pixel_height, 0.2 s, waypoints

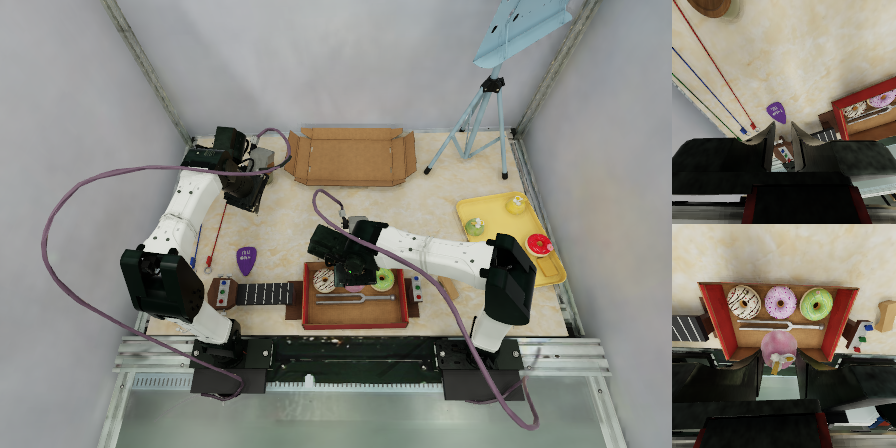R 9 829 315, -1 95 32, 100 1 2, 45. L -250 772 494, 16 93 33, 91 0 -42, 24. Camera 960, -4 87 50, 100 4 0

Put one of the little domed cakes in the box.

R345286138504503499496 L252208188500500500499
